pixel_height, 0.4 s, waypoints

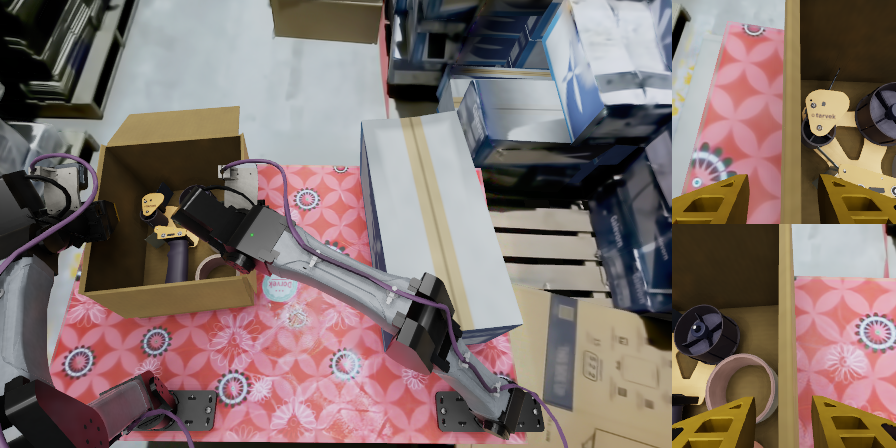R -156 669 347, -16 69 71, 99 11 12, 24. L -425 673 337, -4 75 66, 99 -6 13, 30. Camera 850, 2 90 43, 100 -2 0

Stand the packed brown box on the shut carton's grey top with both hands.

R245209179500500499479 L098212177500501499479
